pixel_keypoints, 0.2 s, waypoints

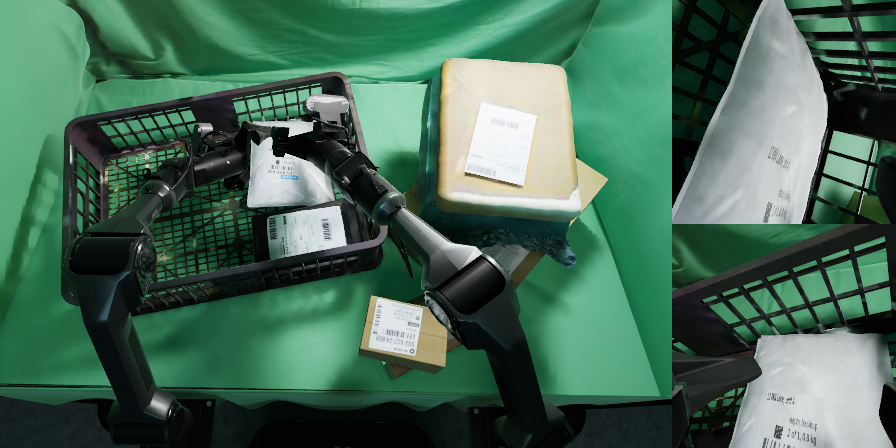R -68 -176 888, -45 -45 77, 88 -5 48, 100. L -161 -157 978, 59 -34 73, 39 -68 -63, 100. Camera 886, -2 -40 -92

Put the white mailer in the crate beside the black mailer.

R493392484436357483493361485 L366406454419342450404413462
